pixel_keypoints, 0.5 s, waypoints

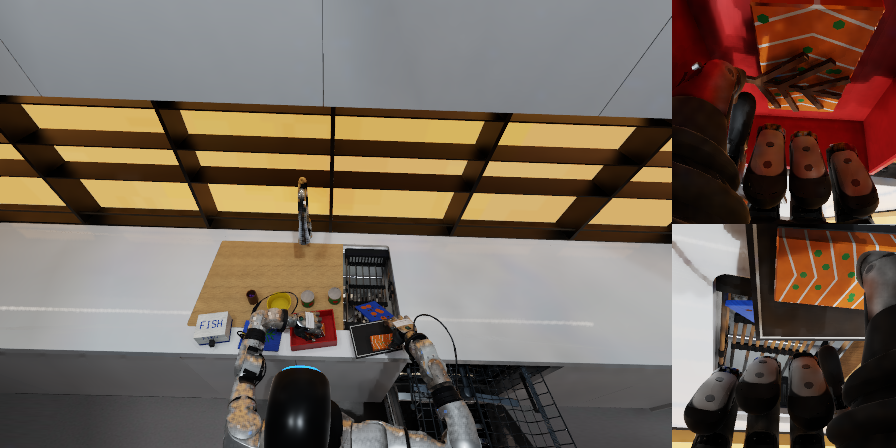R 174 364 858, -31 68 67, 11 72 -68, 50, tips -10 -64 143, -9 -129 145, 3 -82 91, 19 -84 92, 32 -91 85. L -77 397 920, 14 88 46, 96 -23 14, 10, tips 0 90 135, 0 115 137, 6 89 85, 19 95 84, 32 100 78. Camera 963, 3 -70 -71

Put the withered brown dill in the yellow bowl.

R572643500551649504556686496t500499500i500501500 L468623477478660476473663477r500500500
